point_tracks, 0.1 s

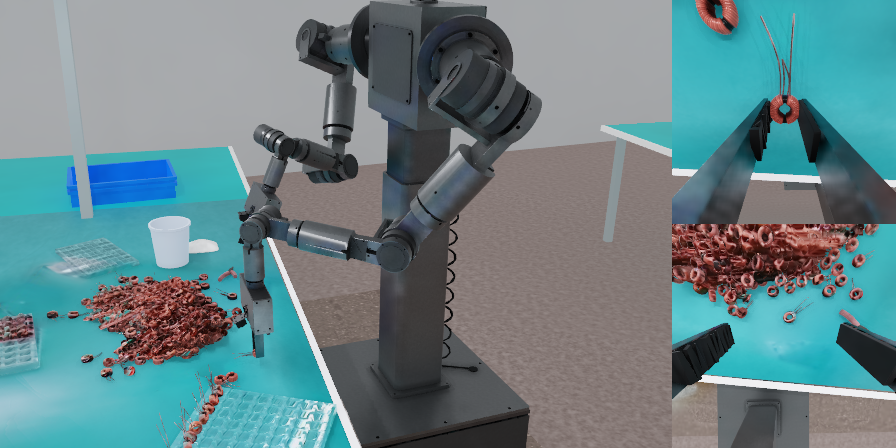R -248 61 1995, -37 91 20, -33 -33 89, 96. L -184 297 1705, 1 94 34, -30 -32 90, 24. Base. Camera 901, 0 -94 -34
0: (261.9, 206.7, 1.971)
1: (251.5, 253.7, 1.944)
2: (242.4, 238.9, 2.046)
10: (256.0, 303.4, 1.665)
11: (256.5, 344.7, 1.725)
12: (260.3, 353.4, 1.686)
base: (0.000, 0.000, 0.000)

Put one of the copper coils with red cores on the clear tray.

0: (261.9, 206.7, 1.971)
1: (251.4, 253.7, 1.944)
2: (242.4, 238.8, 2.047)
10: (259.5, 298.9, 1.627)
11: (260.9, 343.6, 1.677)
12: (262.7, 347.7, 1.659)
base: (0.000, 0.000, -0.001)
